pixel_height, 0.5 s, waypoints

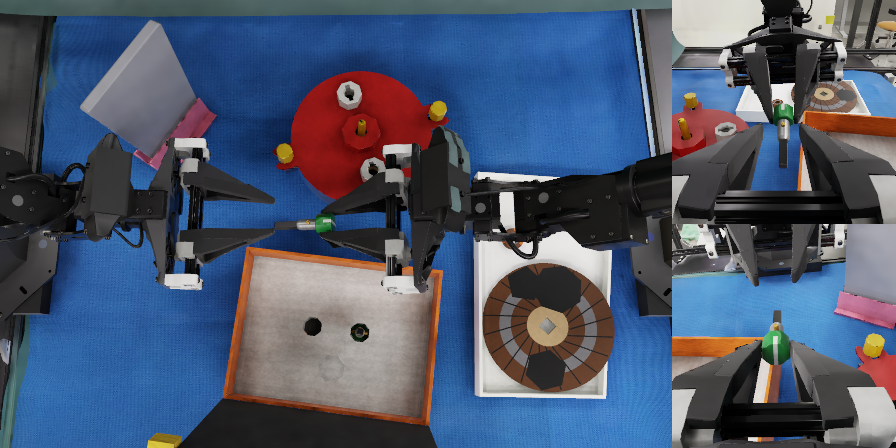R -16 624 137, -97 24 0, 2 8 100, 19. L -86 597 140, 100 9 -1, 0 -1 -100, 27. Camera 792, -2 98 21, 100 2 0

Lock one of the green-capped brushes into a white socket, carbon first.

R296164158468530448481 L304249165500509553501
